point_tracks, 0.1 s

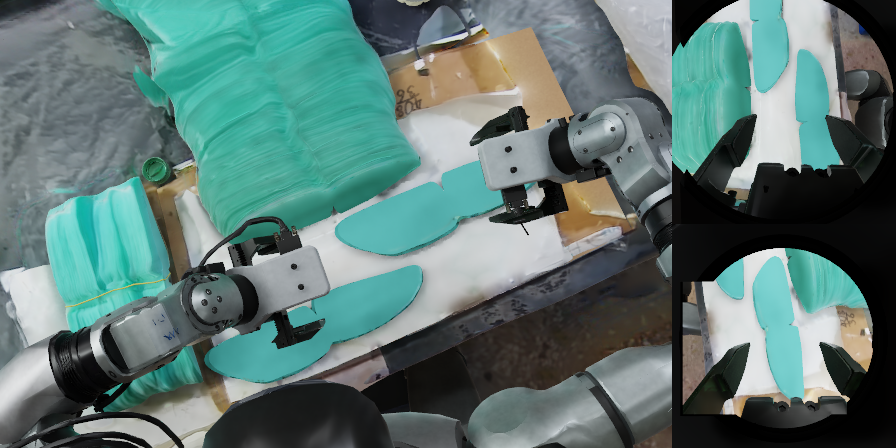R 169 -50 796, -54 21 81, -21 -97 11, 81. L -34 67 785, 57 -6 82, 31 94 -15, 81. Camera 854, -3 -12 -99
0: (577.3, 146.5, 0.698)
1: (499.5, 222.9, 0.791)
2: (478.1, 134.6, 0.801)
10: (228.8, 301.6, 0.686)
11: (319.4, 330.1, 0.777)
12: (290.8, 241.5, 0.792)

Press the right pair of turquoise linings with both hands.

0: (580.0, 144.8, 0.690)
1: (500.3, 221.8, 0.782)
2: (478.8, 132.0, 0.792)
10: (217.1, 305.9, 0.677)
11: (309.7, 336.0, 0.768)
12: (284.9, 244.7, 0.781)
